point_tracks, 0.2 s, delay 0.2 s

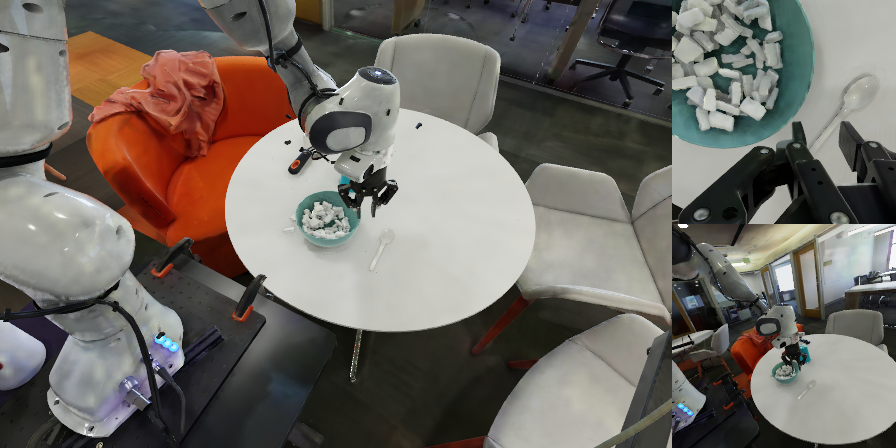R 72 -30 860, 0 64 77, 99 -9 8, 32. Camera 756, 0 -65 -76
0: (369.1, 174.8, 0.768)
1: (354.9, 212.8, 0.858)
2: (376.1, 210.8, 0.862)

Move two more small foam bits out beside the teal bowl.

0: (354.1, 169.4, 0.780)
1: (341.9, 209.1, 0.866)
2: (361.6, 204.2, 0.877)
